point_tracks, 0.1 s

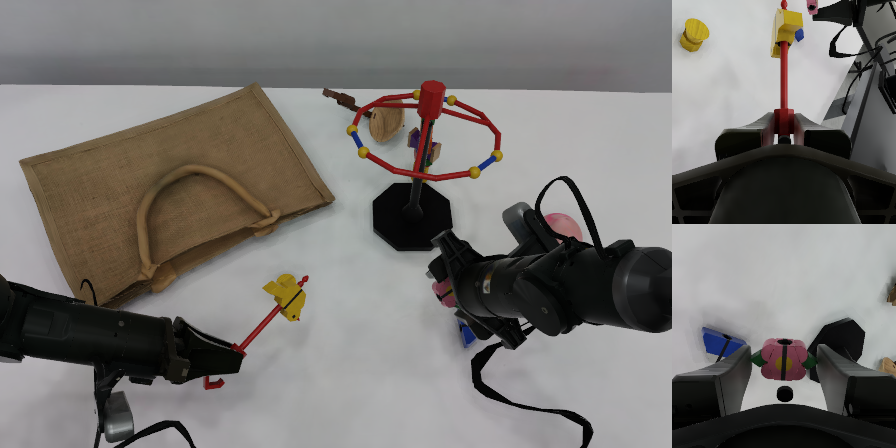R 140 80 668, -22 14 97, -57 -82 -2, 53. L -121 148 611, 84 27 46, 45 11 -89, 18. Camera 698, -2 -54 -84
0: (502.9, 287.9, 0.553)
1: (469.0, 315.0, 0.669)
2: (434.7, 265.7, 0.668)
10: (114.0, 339.4, 0.555)
11: (231.0, 364.1, 0.594)
12: (221.6, 352.9, 0.628)

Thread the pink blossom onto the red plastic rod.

0: (480.9, 296.4, 0.543)
1: (425.9, 291.3, 0.659)
2: (411.8, 270.3, 0.651)
10: (114.0, 339.3, 0.555)
11: (228.7, 361.1, 0.602)
12: (223.7, 355.1, 0.620)
